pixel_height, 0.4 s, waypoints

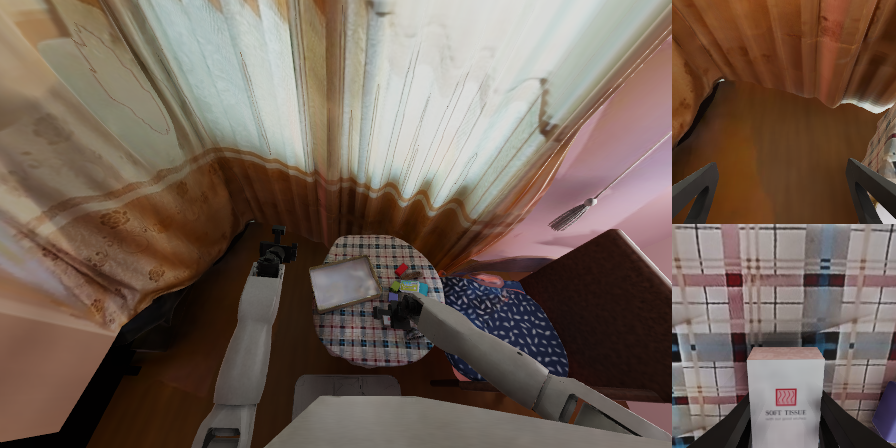R 237 929 206, -13 99 1, 4 -1 100, 40. L -218 731 442, -6 63 77, 99 14 -4, 89. Base. Camera 953, 0 80 60, 100 0 0

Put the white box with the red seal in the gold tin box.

R395314083499500499498 L282245223500500500499 B500500500
